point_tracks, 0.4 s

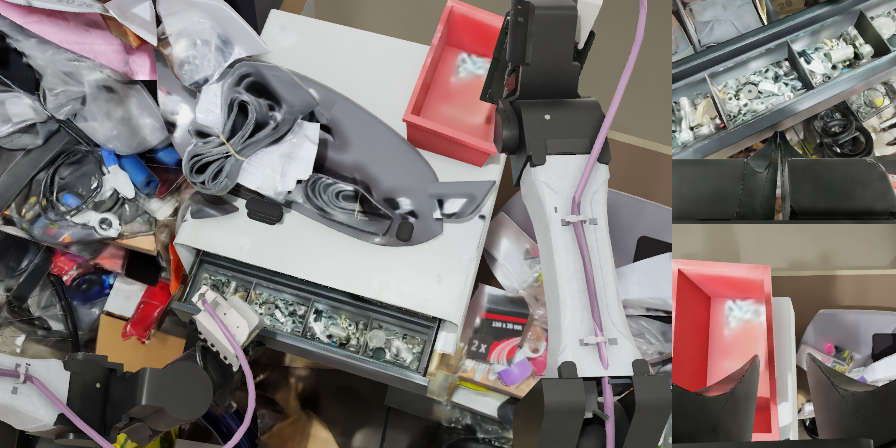R 209 -162 944, 21 -47 86, 96 29 -7, 40. L -94 147 1016, 65 -41 64, 72 62 -32, 0. Camera 2197, 0 -42 -91
0: (522.7, 117.1, 0.841)
1: (498.5, 70.4, 0.946)
2: (550.7, 85.2, 0.942)
10: (180.6, 401.7, 0.939)
11: (263.0, 352.3, 1.013)
12: (251.5, 341.2, 1.019)

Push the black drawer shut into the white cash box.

0: (518.2, 142.4, 0.799)
1: (488.8, 85.9, 0.901)
2: (543.5, 101.7, 0.900)
10: (191.2, 376.9, 0.952)
11: (268.9, 324.6, 1.025)
12: (257.0, 314.0, 1.031)
